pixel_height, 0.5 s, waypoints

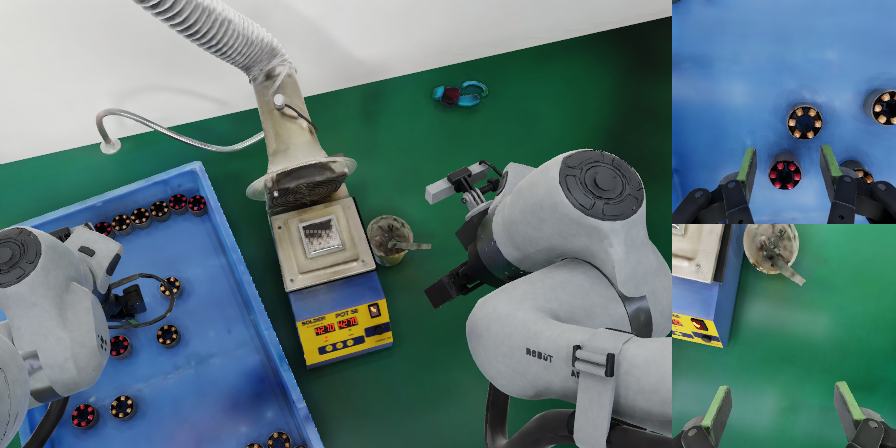R 177 720 337, -11 97 20, 86 -1 51, 90. L -344 848 322, -6 98 17, 91 -2 41, 61. Camera 893, 0 86 51, 100 0 0

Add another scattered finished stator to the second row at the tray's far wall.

R467281173500500500501 L117346023499499502499
